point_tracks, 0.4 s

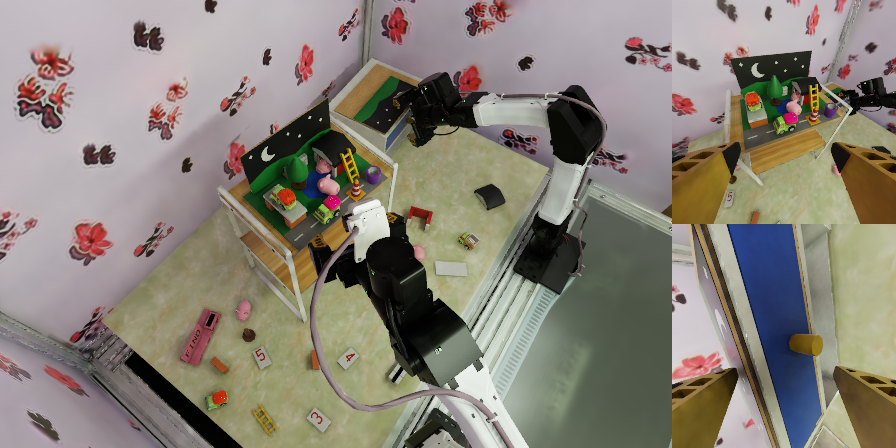R 193 -294 1222, -48 -12 87, 44 82 36, 93. L 22 11 691, -36 -57 74, 92 -33 19, 93. Camera 1024, 0 -52 -86
0: (433.1, 115.9, 1.118)
1: (396.5, 101.6, 1.202)
2: (411.8, 138.0, 1.242)
10: (382.3, 280.8, 0.602)
11: (381.6, 219.1, 0.701)
12: (316.6, 242.6, 0.680)

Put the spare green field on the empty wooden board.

0: (440.2, 120.7, 1.115)
1: (402.8, 106.4, 1.199)
2: (418.5, 142.3, 1.240)
10: (381.8, 281.0, 0.603)
11: (381.0, 219.6, 0.703)
12: (316.2, 243.2, 0.682)
